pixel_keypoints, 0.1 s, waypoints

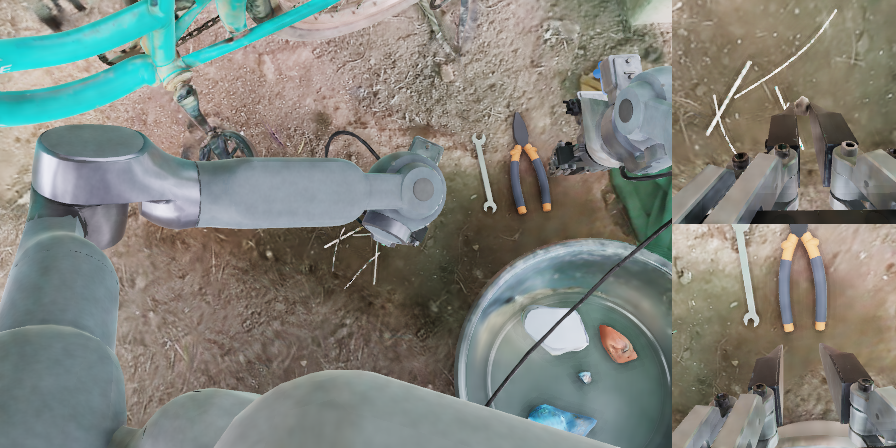R 336 -78 1084, -9 17 98, 99 -8 10, 26. L 89 16 1141, 3 18 98, 90 42 -10, 9. Camera 1192, 0 -24 -97

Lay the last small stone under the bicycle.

R757391500706425500738421500 L558495500560519500549511499
